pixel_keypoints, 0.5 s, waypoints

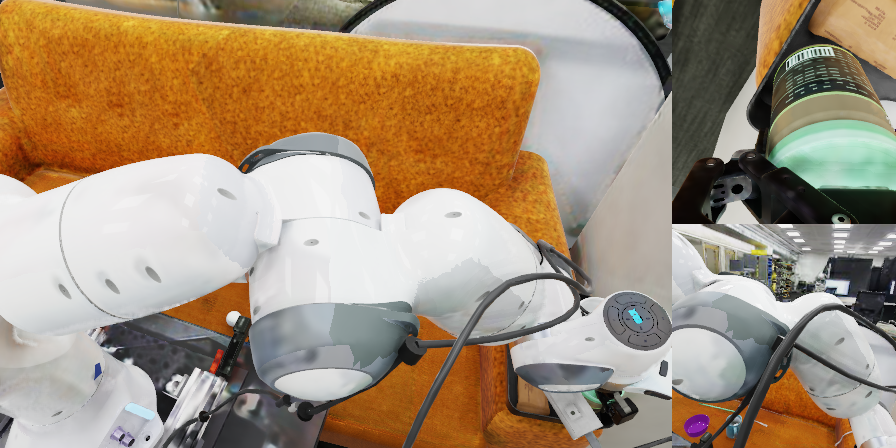R 437 275 808, 29 49 82, -31 -76 57, 83. Camera 1065, 0 -61 -79

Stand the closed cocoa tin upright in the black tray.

R764718523765768534743716506
